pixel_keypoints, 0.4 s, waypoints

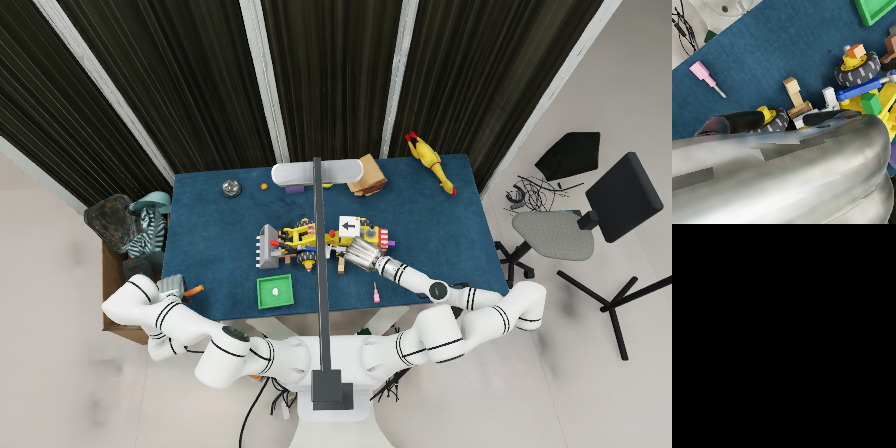R 60 118 1257, -21 37 91, -85 -52 1, 35, tips -7 88 126, -20 119 149, -18 82 83, -33 77 73, -53 77 67. L -500 239 1336, 21 35 91, -47 -78 41, 13, tips -6 97 131, 14 109 156, 19 77 104, 39 77 99, 54 76 80. Camera 1356, 0 -45 -89

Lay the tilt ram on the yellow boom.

R536571512536581517522576515t500501499i500499500 L365551473386561472388570476t500500500i500500500r500500500
